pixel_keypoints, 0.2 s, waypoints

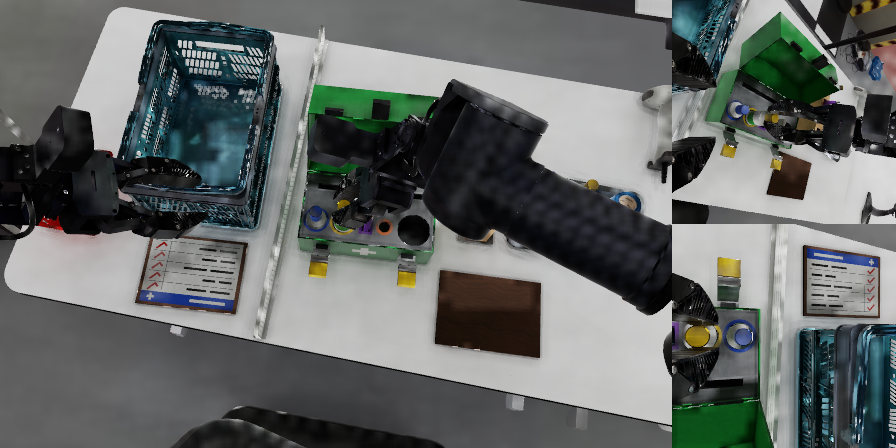R 12 -27 829, -42 25 87, 12 -94 32, 19. L -183 -31 703, 74 4 67, 25 91 -33, 45. Camera 913, 0 -33 -94

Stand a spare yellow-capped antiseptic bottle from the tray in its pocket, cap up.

R547440507507490508509466504 L262453500362500499354428501
